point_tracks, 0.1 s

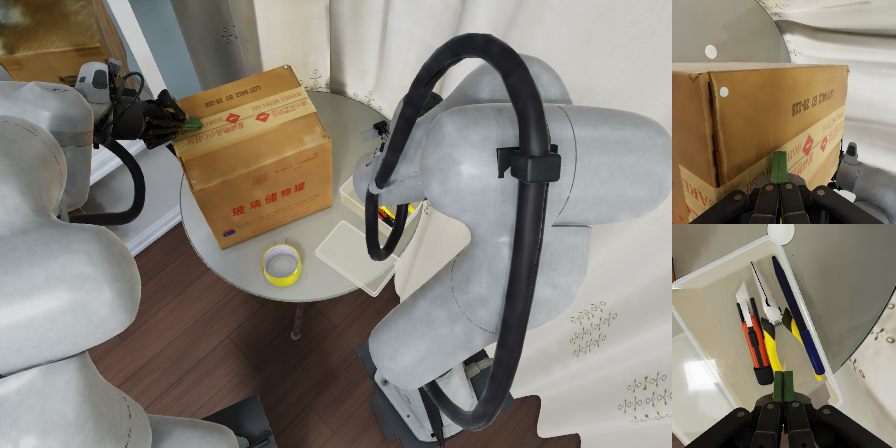R 133 -63 1124, -3 40 92, 88 -42 21, 4. L -275 -195 959, 70 -8 71, 52 -62 -59, 0. Camera 1055, 0 -45 -89
0: (402.9, 170.0, 1.014)
1: (390.0, 198.4, 1.122)
2: (399.1, 194.1, 1.127)
10: (132.1, 119.0, 0.874)
11: (195.6, 119.4, 0.953)
12: (191.9, 127.0, 0.965)

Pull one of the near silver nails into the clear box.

0: (403.2, 170.5, 1.018)
1: (391.1, 197.8, 1.127)
2: (398.8, 194.2, 1.131)
10: (134.1, 124.0, 0.884)
11: (196.3, 125.3, 0.965)
12: (192.4, 132.8, 0.977)
